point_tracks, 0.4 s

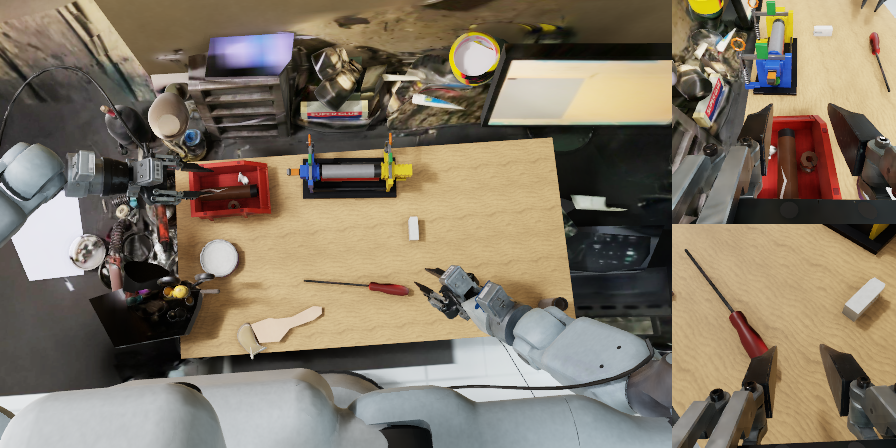R 174 107 1231, -54 -26 80, 64 -74 20, 34. L -240 -78 1160, 88 2 47, 6 99 -15, 41. Camera 1460, 0 -16 -99
0: (466.8, 299.5, 1.135)
1: (415.3, 288.1, 1.226)
2: (432.0, 267.5, 1.236)
10: (142.0, 178.9, 1.103)
11: (208.4, 198.0, 1.156)
12: (207.4, 166.2, 1.165)

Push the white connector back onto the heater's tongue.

0: (442.7, 298.6, 1.117)
1: (408.8, 270.7, 1.221)
2: (431.8, 263.1, 1.225)
10: (141.9, 178.8, 1.104)
11: (208.4, 198.0, 1.156)
12: (207.4, 166.3, 1.165)
